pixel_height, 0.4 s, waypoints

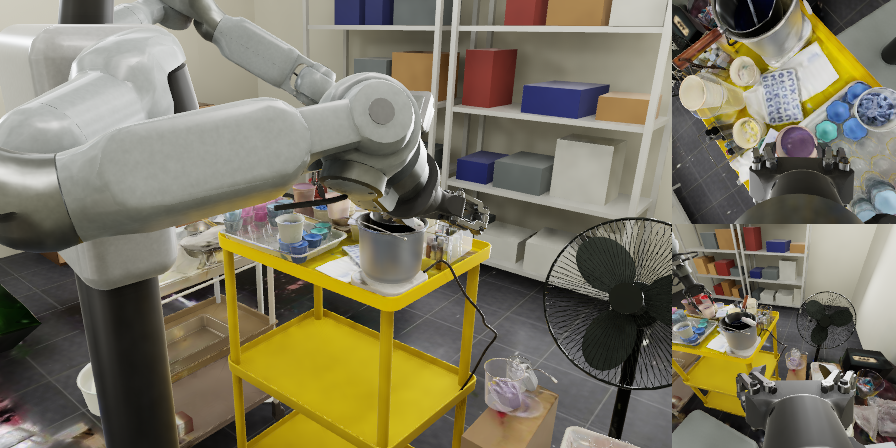R 147 263 707, 39 57 72, 89 -3 -45, 89. L 8 416 1312, 22 98 -1, -96 21 -19, 66. Camera 536, 0 34 94, 100 0 0

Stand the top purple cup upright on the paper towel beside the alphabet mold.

L337244056503495505493
